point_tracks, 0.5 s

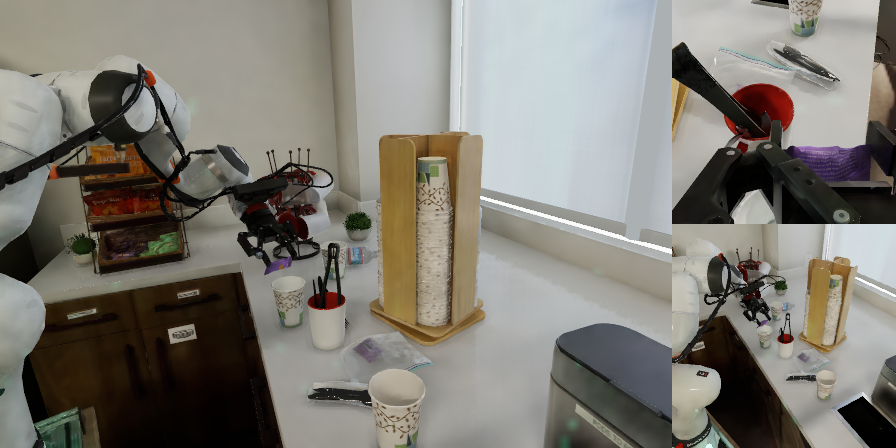R -128 81 916, 51 70 -50, -82 22 -53, 65. Camera 527, -6 -96 -28
0: (260.1, 223.0, 0.976)
1: (297.2, 253.9, 0.939)
2: (265.0, 263.7, 0.894)

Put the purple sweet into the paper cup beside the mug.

0: (266.6, 231.2, 1.026)
1: (302.2, 257.2, 0.979)
2: (276.0, 265.3, 0.937)
